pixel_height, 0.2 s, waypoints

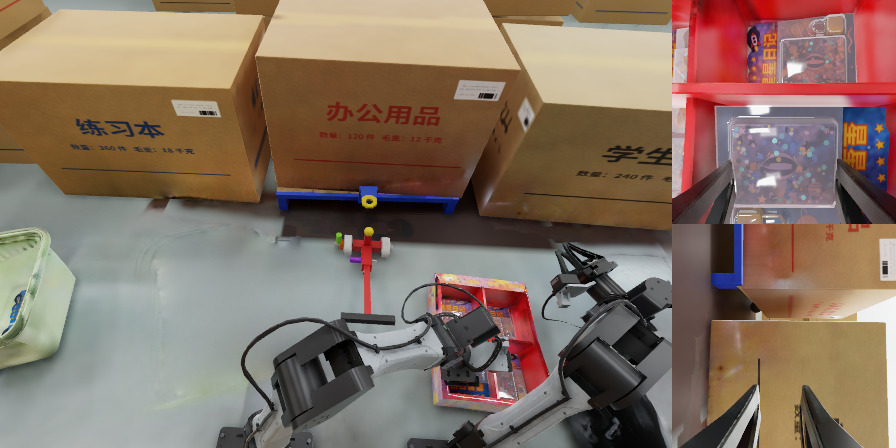R 560 676 451, -39 0 92, 0 -100 0, 30. L 302 787 225, 52 85 6, -9 13 -99, 67. Camera 863, 1 79 62, 100 -1 0

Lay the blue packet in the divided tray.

R565252187501501499500 L466362077500500500508
